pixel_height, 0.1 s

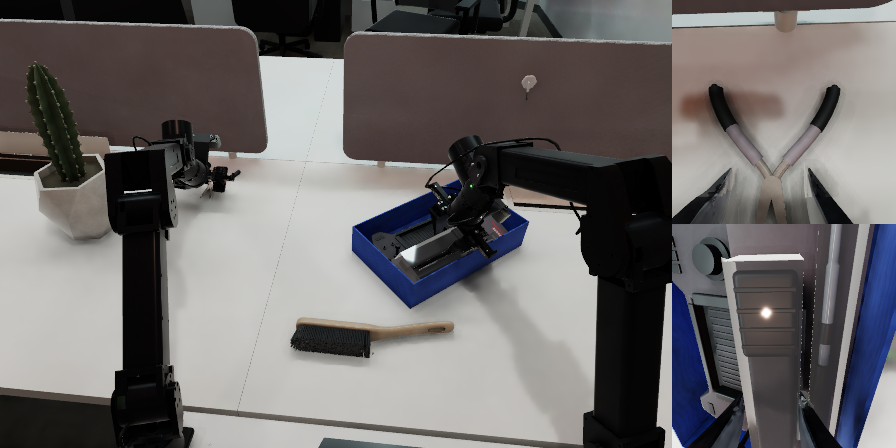R 212 628 679, -18 94 28, 52 34 -78, 39. L -309 686 943, 10 75 65, 99 0 -15, 52. Camera 698, 0 65 76, 100 0 0

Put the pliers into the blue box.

R445244062498500500461 L210185010499500499501
